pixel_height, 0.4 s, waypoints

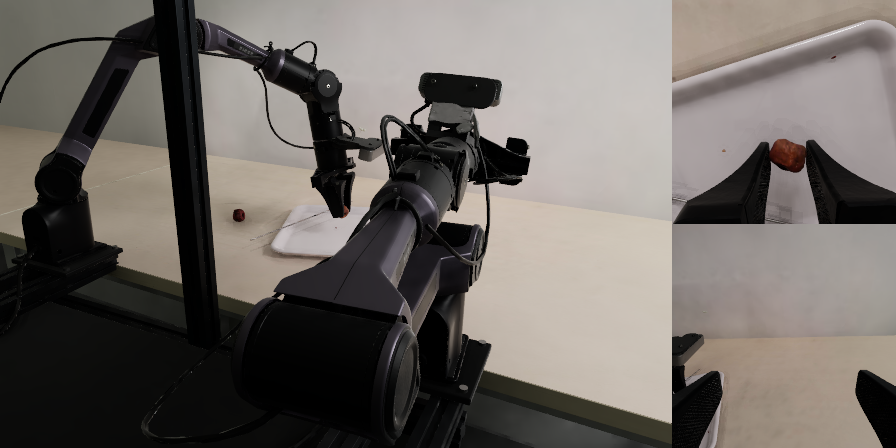R 172 153 706, 36 9 93, 93 7 -37, 100. L 11 324 965, 18 98 -9, -37 -1 -93, 27. Camera 380, 0 35 94, 100 0 0

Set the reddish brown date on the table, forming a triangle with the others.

R457152207458494532500 L294204064501448500498
